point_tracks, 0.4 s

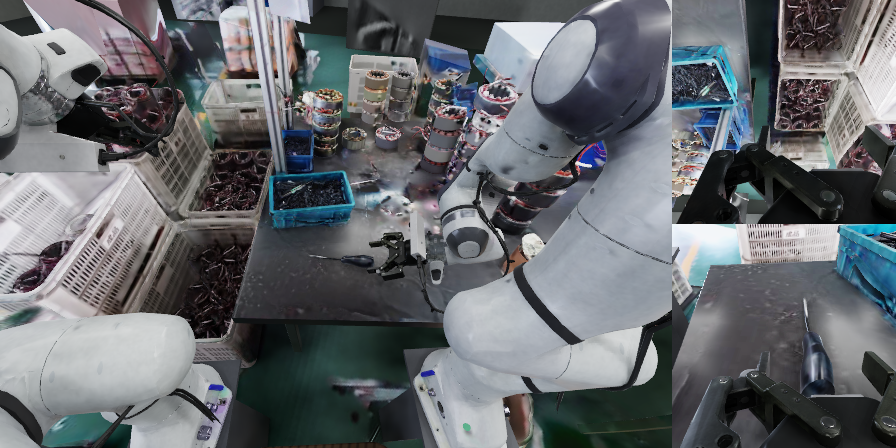R 98 100 775, -90 16 40, 15 -75 64, 88. L -396 -138 500, -8 17 98, -100 3 -8, 88. Camera 708, 3 -66 -75
0: (408.9, 252.7, 0.727)
1: (367.1, 273.1, 0.740)
2: (369.7, 243.0, 0.810)
10: (75.1, 117.5, 0.382)
11: (102.0, 153.2, 0.495)
12: (161.2, 152.9, 0.504)

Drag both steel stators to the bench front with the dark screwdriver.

0: (408.5, 251.3, 0.728)
1: (366.1, 270.3, 0.742)
2: (369.7, 241.0, 0.812)
